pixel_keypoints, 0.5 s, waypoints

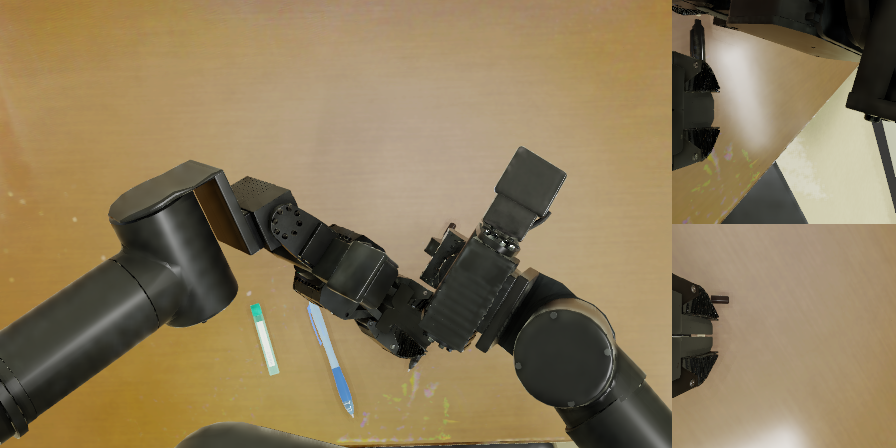R 149 36 1014, 16 -9 98, 85 52 -9, 2. L 94 115 992, 67 51 54, -53 84 -13, 0. Camera 1019, 0 -18 -98

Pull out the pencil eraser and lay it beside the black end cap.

R637563490632535491646547492 L506584508573675510582651510
